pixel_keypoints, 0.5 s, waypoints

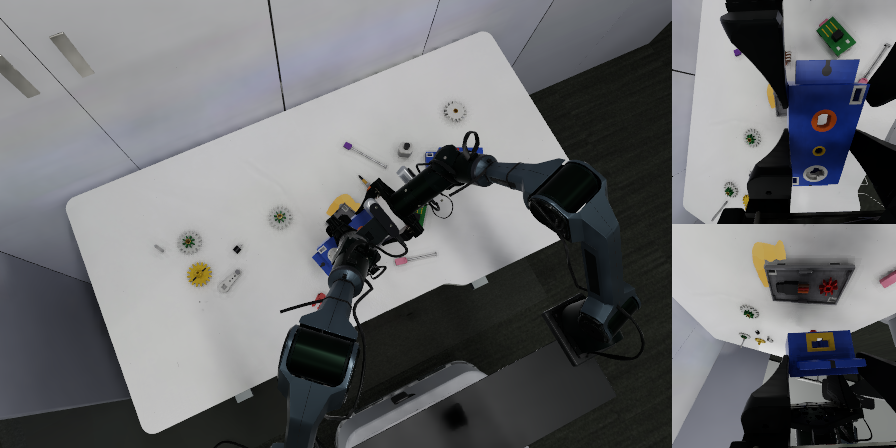R 83 2 1120, -64 52 57, 66 75 6, 83. L 36 34 1121, 1 -10 99, 65 76 7, 70. Camera 1229, 2 -26 -96

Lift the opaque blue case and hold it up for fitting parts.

R577454498520471497553527499 L517536501527543500505505501
